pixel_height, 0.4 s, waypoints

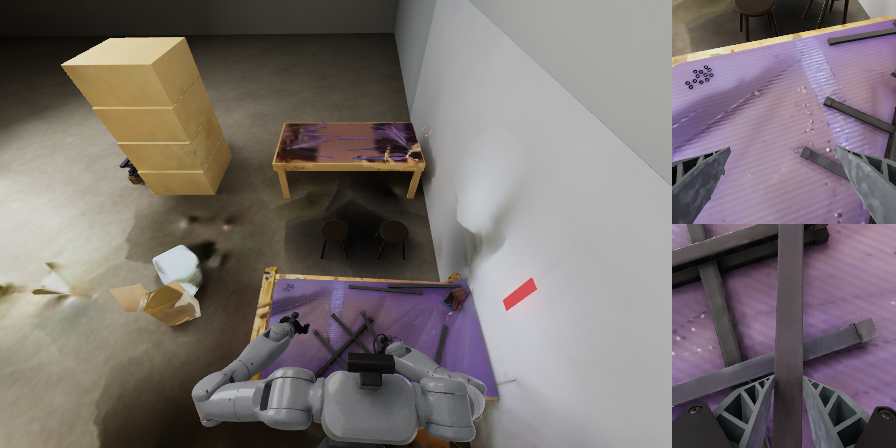R 226 1465 328, -13 94 30, 91 -1 41, 20. L -200 1309 422, 20 83 53, 95 -2 -33, 83. Camera 1539, -1 78 63, 100 1 0

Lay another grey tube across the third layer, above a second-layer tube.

R363343077501464502480 L300322230500500500501
